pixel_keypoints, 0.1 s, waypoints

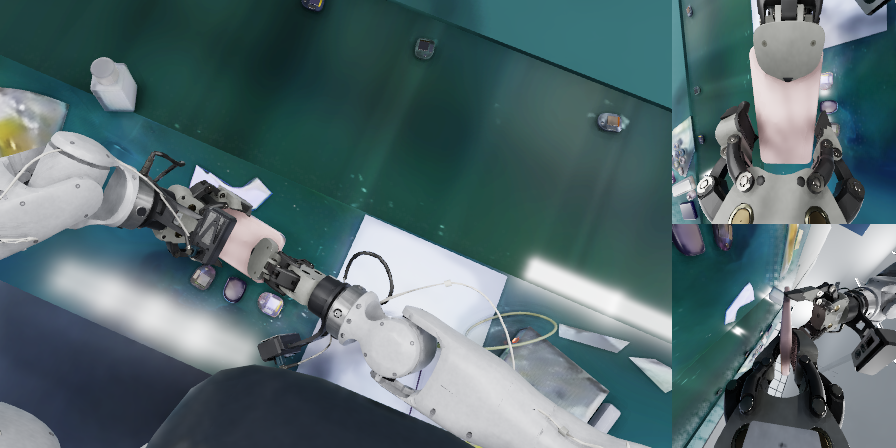R -111 43 897, -80 -46 39, -40 -8 -91, 12. L -153 14 915, 70 27 67, -46 88 12, 83. Camera 1047, 0 -25 -97

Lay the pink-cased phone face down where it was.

R489606499434545513413543485 L325481501387544498406488504
